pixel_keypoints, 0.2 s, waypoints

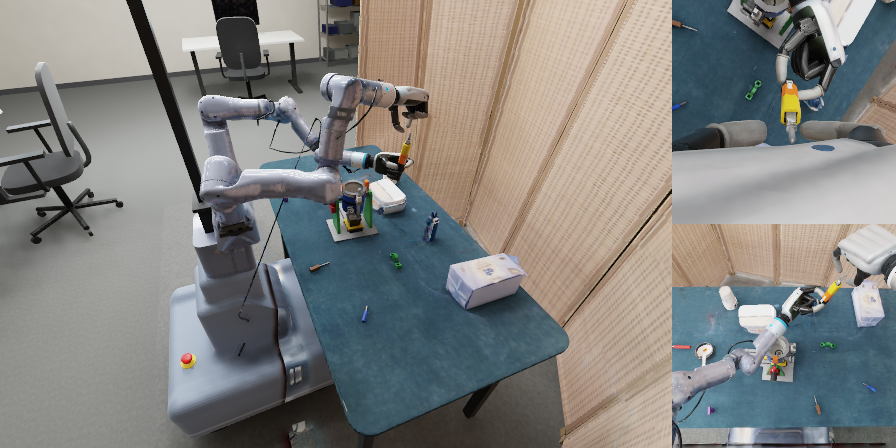R 201 -277 918, 0 64 77, 64 -59 49, 26, tips -8 108 110, -24 133 133, -28 82 82, -48 88 81, -64 89 70. L 210 -186 1027, 11 39 -92, 99 -7 8, 23, tips -17 109 103, -2 131 135, 8 89 66, 27 85 67, 45 85 61. Camera 873, -1 -76 -65

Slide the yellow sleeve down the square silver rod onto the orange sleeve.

R584305494566366501575356501t500500500i500499500 L554404501568414500561415502t500500500i500500500r500500500
